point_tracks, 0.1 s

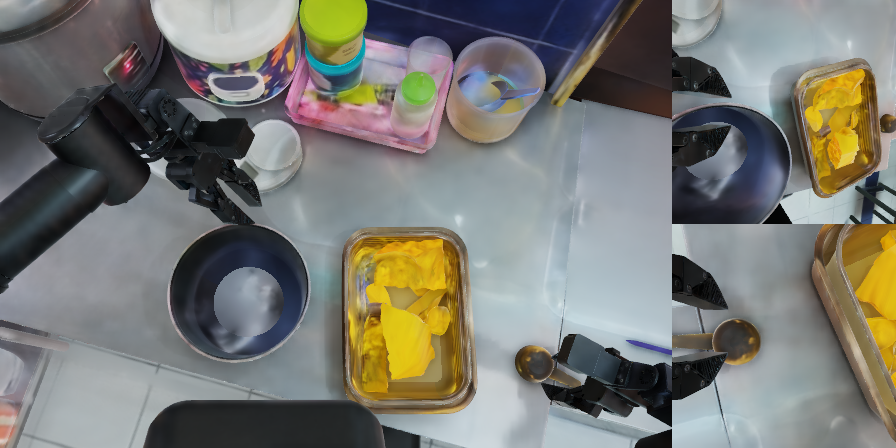R 376 257 1014, -27 14 95, 44 -86 25, 44. L -143 -22 967, 44 51 74, -31 86 -41, 29. Camera 1115, 0 -29 -96
0: (605.0, 382.3, 0.900)
1: (549.2, 392.0, 1.006)
2: (562.3, 357.3, 1.022)
10: (203.7, 167.6, 0.879)
11: (242.5, 223.4, 0.957)
12: (253.7, 198.0, 0.978)

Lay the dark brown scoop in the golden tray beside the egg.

0: (609.9, 382.5, 0.900)
1: (553.7, 392.1, 1.006)
2: (566.7, 357.5, 1.023)
10: (203.7, 167.6, 0.879)
11: (242.4, 223.6, 0.957)
12: (253.7, 197.9, 0.978)
